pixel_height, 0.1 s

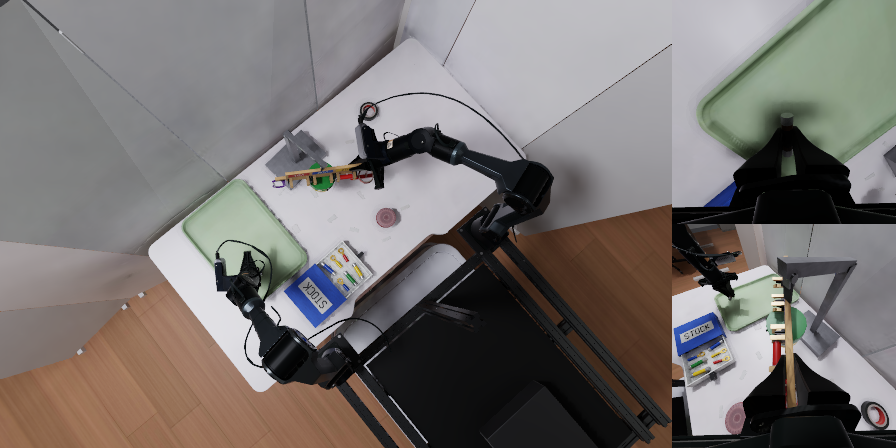R 49 1051 305, -74 66 -11, -15 0 99, 8. L -259 1232 12, -8 98 19, -8 -19 98, 13. Camera 1284, 0 99 14, 100 0 0

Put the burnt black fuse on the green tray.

R354166233500500500492 L254280036495501491487
